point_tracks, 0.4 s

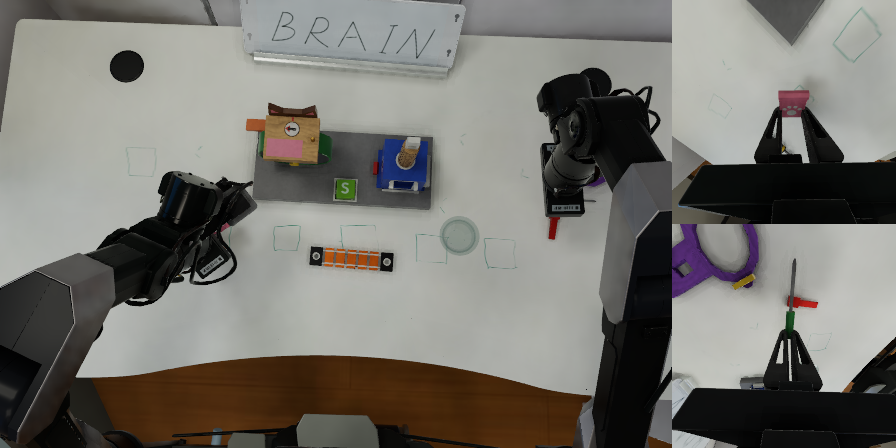R 329 -42 905, 12 29 95, -3 96 -29, 9. L -194 8 897, 7 -16 98, 60 79 9, 29. Camera 951, 0 -17 -99
0: (570.4, 166.7, 0.791)
1: (549.7, 187.4, 0.909)
2: (551.2, 205.4, 0.901)
10: (182.5, 245.1, 0.779)
11: (218.3, 242.2, 0.899)
12: (198.3, 216.6, 0.895)

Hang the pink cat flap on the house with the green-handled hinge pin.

0: (576.2, 166.7, 0.785)
1: (551.0, 189.4, 0.903)
2: (554.8, 201.6, 0.897)
10: (212.7, 261.1, 0.781)
11: (242.7, 237.2, 0.896)
12: (233.1, 228.0, 0.894)
